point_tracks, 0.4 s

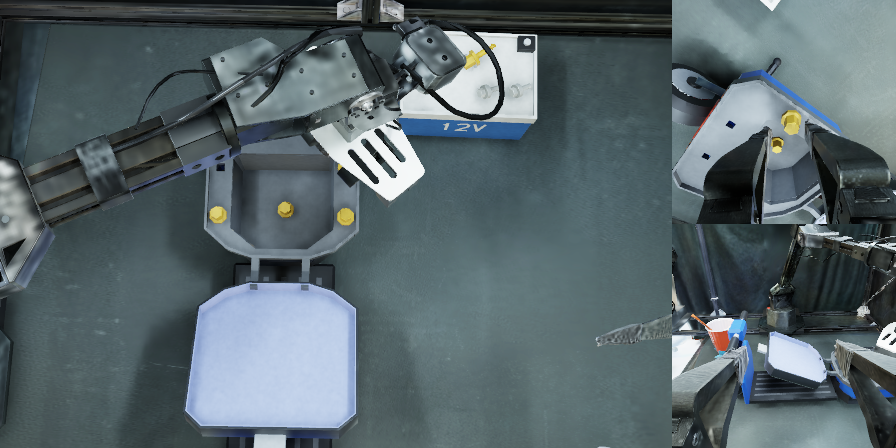R 192 120 562, -100 -3 -3, 3 -98 18, 69. L 6 -62 798, 0 19 98, 64 75 -14, 26. Camera 883, -1 -19 -98
0: (780.3, 400.9, 0.565)
1: (613.2, 462.4, 0.554)
2: (608.8, 332.6, 0.570)
10: (343.5, 123.5, 0.680)
11: (356.9, 178.3, 0.795)
12: (327.3, 144.2, 0.802)

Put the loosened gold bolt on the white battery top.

0: (780.2, 400.9, 0.565)
1: (613.2, 462.4, 0.554)
2: (608.8, 332.6, 0.570)
10: (348.5, 126.3, 0.682)
11: (333.5, 180.0, 0.797)
12: (359.0, 141.9, 0.803)
